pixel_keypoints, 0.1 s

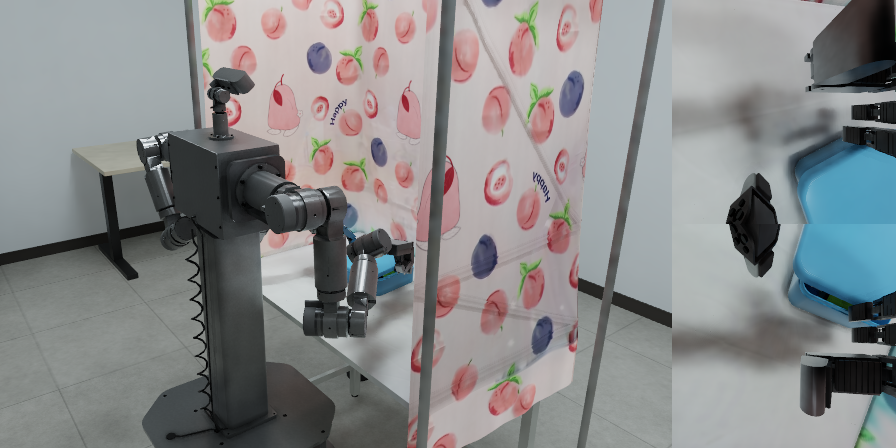R 159 159 1866, -15 91 40, -89 5 -45, 119, tips -61 -30 152, -98 -162 147, -77 -187 143, -6 -90 63. L -17 109 2053, -3 99 13, 61 -8 78, 120, tips -62 50 146, -87 179 129, -70 214 122, -11 105 32. Camera 874, 0 -94 -34

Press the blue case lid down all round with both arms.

R557522499569570501529576498t500500500i501501500m500501500r500500500 L496494500508542501481548497t500500500m500500500
